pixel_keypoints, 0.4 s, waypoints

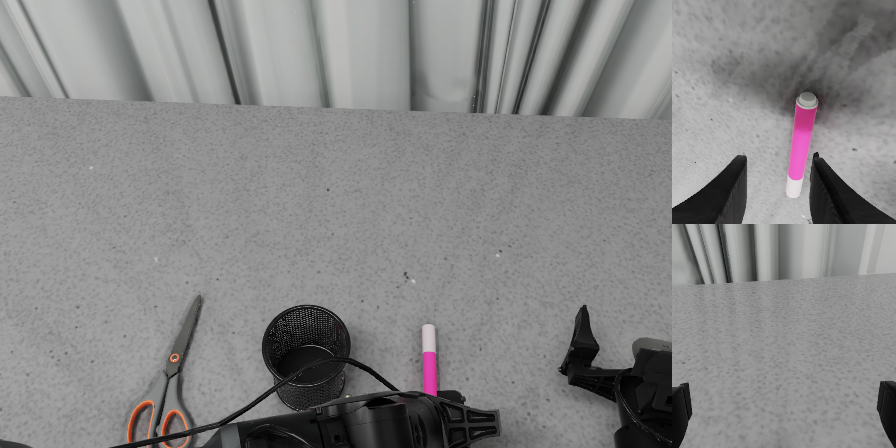R 321 114 628, 20 -65 73, 98 17 -12, 99. L 97 195 581, 36 20 91, -93 16 33, 31. Camera 669, 0 -57 -82

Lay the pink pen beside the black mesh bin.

R818807500737642500853673500 L565812494570790496624786493
